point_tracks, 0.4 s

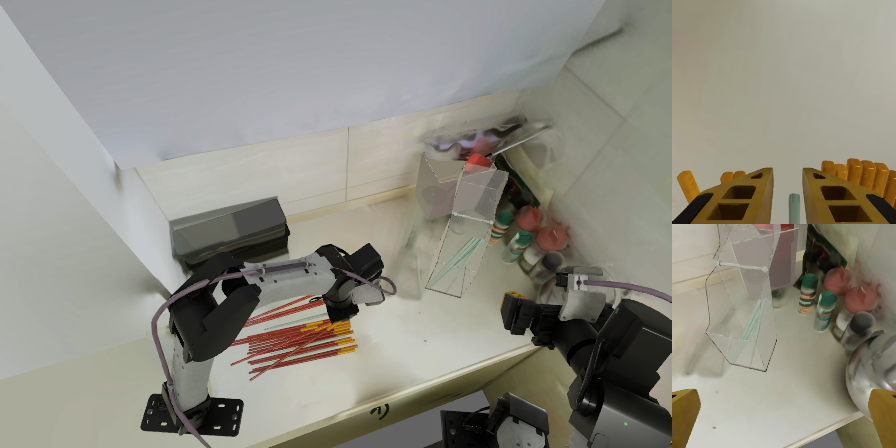R 350 128 636, 5 -39 92, 100 6 -2, 94. L 13 200 905, 7 47 88, 25 85 -47, 15. Camera 875, 0 -56 -83
0: (583.7, 349.3, 0.525)
1: (509.8, 297.6, 0.637)
2: (578.3, 302.1, 0.634)
10: (338.4, 291.8, 0.800)
11: (343.4, 314.6, 0.897)
12: (339.7, 300.7, 0.914)

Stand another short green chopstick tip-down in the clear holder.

0: (583.6, 349.3, 0.525)
1: (509.7, 297.6, 0.637)
2: (578.2, 302.2, 0.634)
10: (338.7, 291.7, 0.801)
11: (344.4, 316.0, 0.895)
12: (340.4, 302.3, 0.913)
